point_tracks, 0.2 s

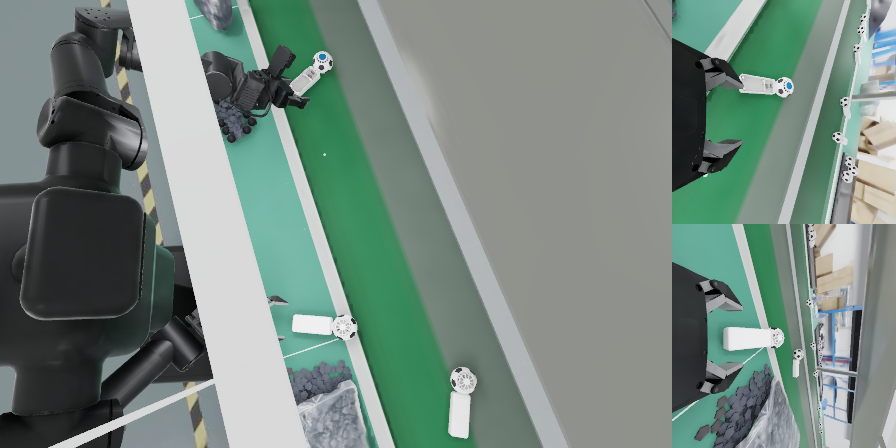R -138 261 1057, 93 17 33, -8 96 -26, 81. L -115 -401 1189, 52 -25 82, 67 72 -20, 79. Camera 1158, 0 -26 -97
0: (240.4, 316.7, 1.017)
1: (287.2, 301.6, 1.070)
2: (283.1, 339.9, 1.044)
10: (272.5, 91.3, 1.091)
11: (308.8, 103.1, 1.179)
12: (287.7, 82.0, 1.199)

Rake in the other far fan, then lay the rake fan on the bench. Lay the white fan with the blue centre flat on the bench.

0: (239.3, 317.2, 1.017)
1: (286.1, 302.5, 1.071)
2: (281.8, 340.3, 1.046)
10: (272.9, 77.4, 1.120)
11: (307.3, 88.7, 1.212)
12: (284.9, 69.2, 1.229)
